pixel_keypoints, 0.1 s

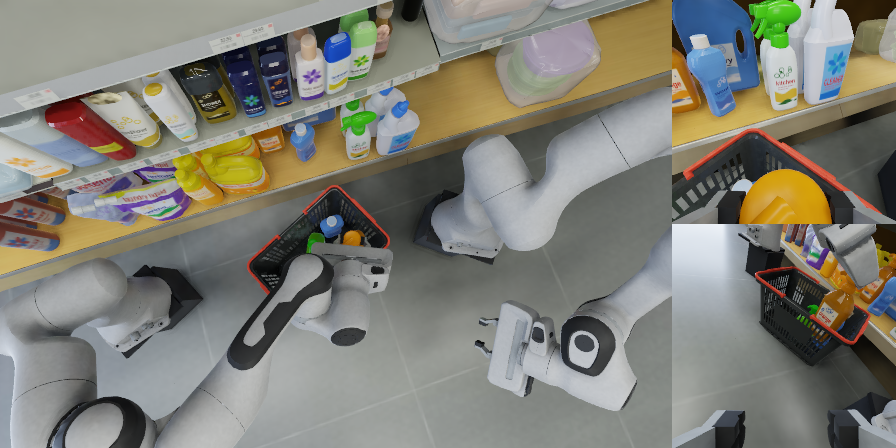R 358 268 862, -67 -19 72, 13 -98 -14, 45. L 42 42 916, 6 -65 75, 100 10 0, 45. Camera 1062, 0 -18 -98

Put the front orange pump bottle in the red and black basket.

R697696500643680500647646501 L514576564525528558506525558
